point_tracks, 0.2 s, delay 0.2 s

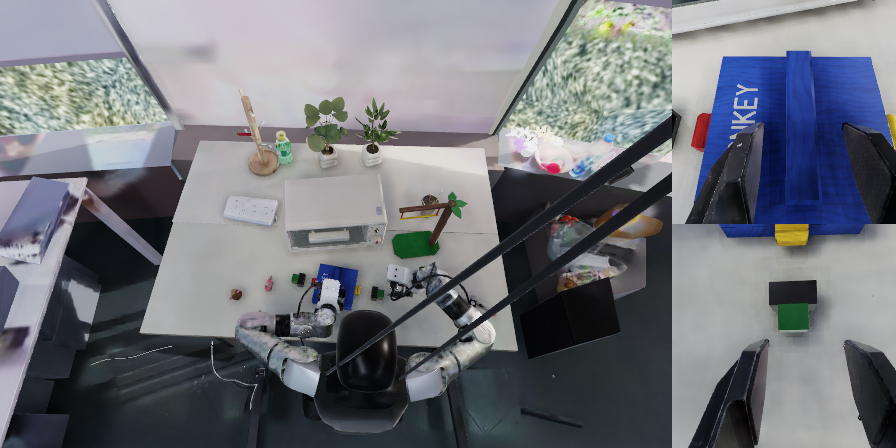R 171 195 1099, -56 31 77, 19 -85 49, 40. L -3 196 1116, 15 -42 89, 98 16 -9, 41. Camera 1137, -1 -47 -88
0: (421.8, 280.6, 1.007)
1: (391.3, 297.7, 1.085)
2: (393.6, 279.1, 1.114)
10: (328.2, 312.9, 1.009)
11: (344.8, 289.5, 1.113)
12: (325.1, 286.0, 1.119)

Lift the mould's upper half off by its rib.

0: (421.7, 280.6, 1.007)
1: (391.3, 297.6, 1.085)
2: (393.5, 279.2, 1.114)
10: (329.1, 308.2, 1.031)
11: (344.6, 285.5, 1.135)
12: (326.7, 282.3, 1.141)
